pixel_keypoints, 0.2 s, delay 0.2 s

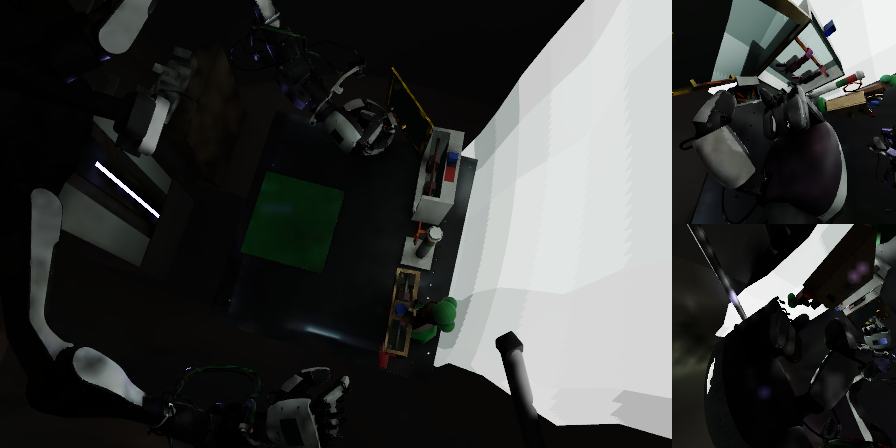R -4 274 939, 56 -64 54, -72 -5 69, 26, tips 19 98 73, 20 47 77, 16 74 8, 35 72 0, 51 73 -14. L 108 -223 1189, 67 -3 74, 34 90 -28, 40, tips 32 -102 70, 30 -35 72, 21 -72 11, 36 -69 -3, 50 -67 -14. Camera 1162, 0 -26 -97

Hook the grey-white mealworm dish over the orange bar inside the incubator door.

R458815500508735497487724502t500499500i500501500l500500500 L517345505551366513542340509t500500500i500501500l500500500
